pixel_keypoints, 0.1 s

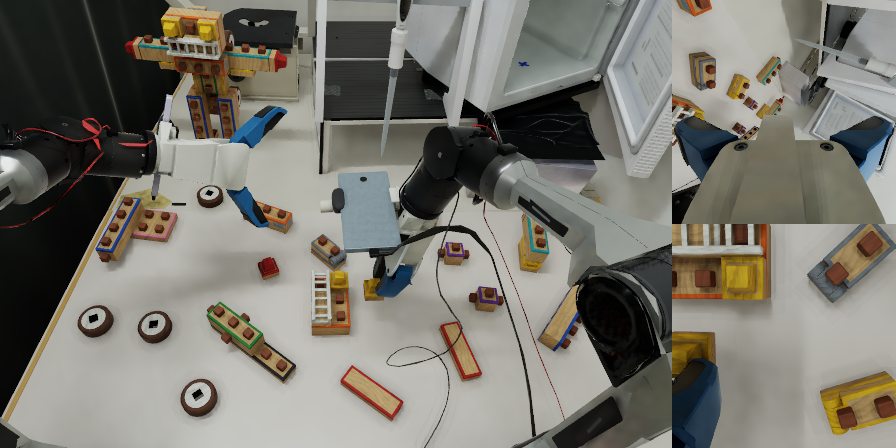R 72 95 747, -29 63 72, -4 -76 64, 16. L -88 -85 720, 78 0 62, 19 -95 -23, 47. Camera 705, 5 -66 -75

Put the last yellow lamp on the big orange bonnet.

R560530467532603481531587467 L370408500447384499441451501
